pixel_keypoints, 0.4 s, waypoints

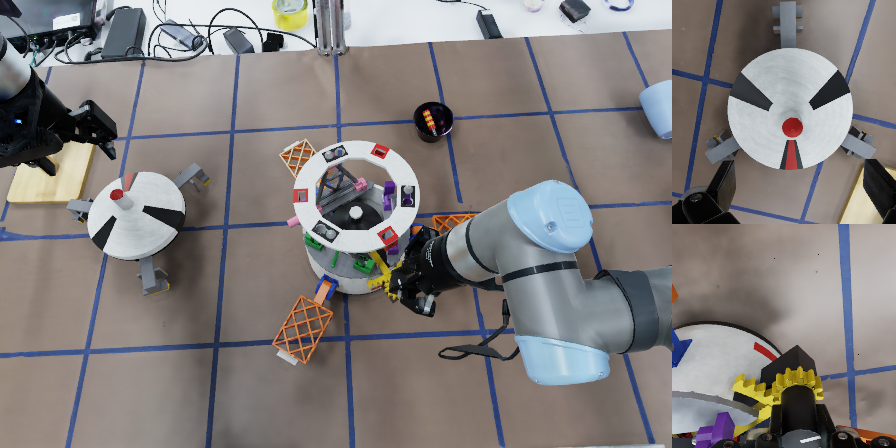R 101 93 699, -39 32 86, -15 90 -41, 27. L -389 -93 669, 4 43 90, -95 29 -10, 88. Camera 803, -4 -42 -91

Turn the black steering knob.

R603580488565579492559595510 L198334500215425500285396500
